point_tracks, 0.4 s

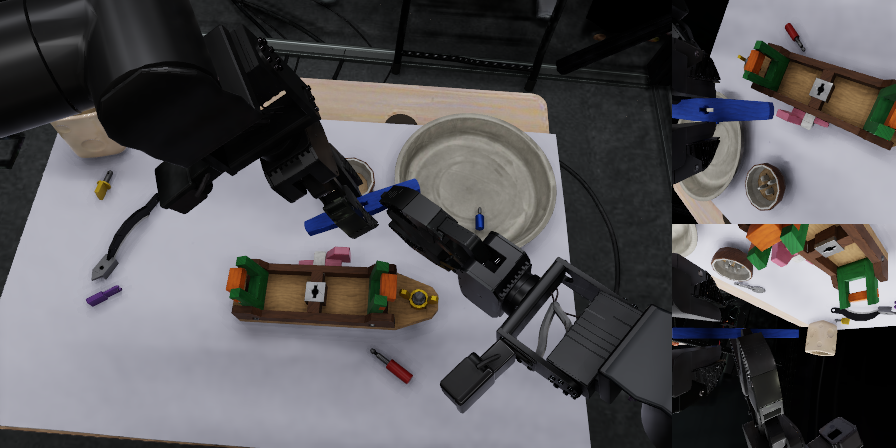R 67 -18 623, -70 -52 49, -26 -46 -85, 26. L 27 -22 629, 48 35 80, -27 -81 52, 24. Camera 759, 0 -41 -91
0: (480.9, 266.8, 0.564)
1: (397.6, 218.0, 0.643)
2: (390.8, 198.9, 0.604)
10: (304.3, 158.7, 0.533)
11: (353.4, 190.7, 0.641)
12: (364.4, 220.4, 0.618)

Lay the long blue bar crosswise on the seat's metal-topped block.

0: (490.5, 274.1, 0.558)
1: (404.9, 224.1, 0.636)
2: (398.7, 205.3, 0.597)
10: (304.4, 158.5, 0.533)
11: (356.4, 198.4, 0.634)
12: (361.4, 212.0, 0.624)
